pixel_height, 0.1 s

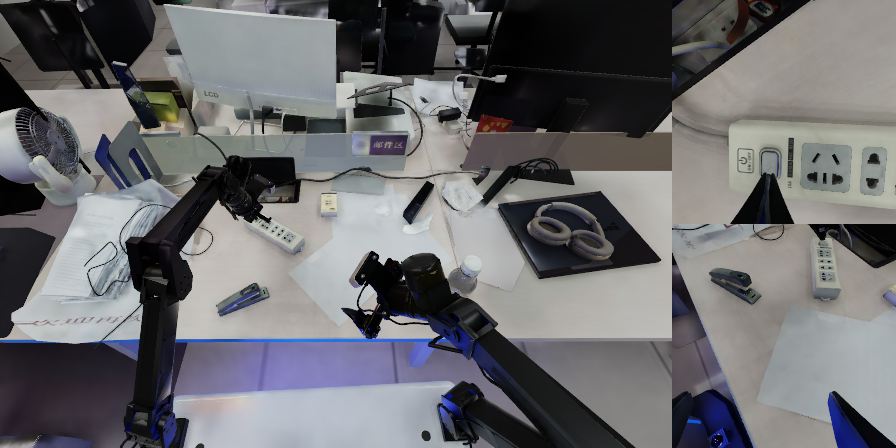R 31 621 301, -72 56 41, 51 2 86, 87. L -262 733 611, 8 94 34, 83 13 -54, 0. Camera 794, -2 79 62, 100 2 0

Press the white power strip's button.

R359294164499502496501 L255218049501499500500
